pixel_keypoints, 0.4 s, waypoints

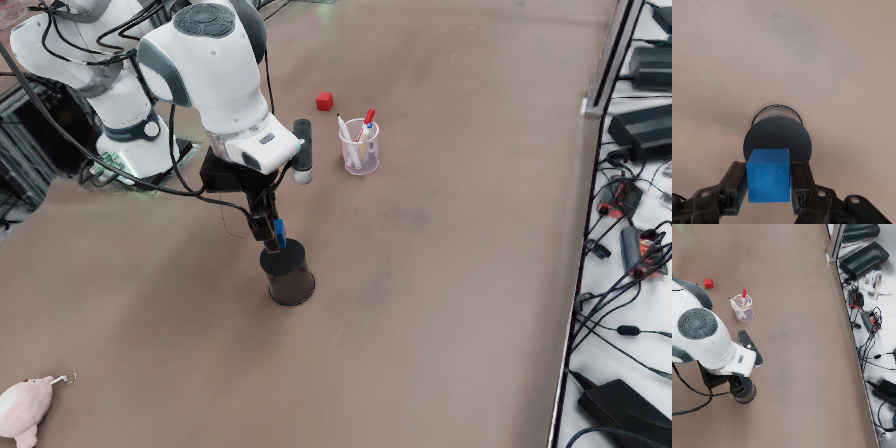R -106 15 787, 12 68 72, 7 72 -69, 35. Camera 738, -12 -66 -74

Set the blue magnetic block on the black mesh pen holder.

R426460524443526509443540541
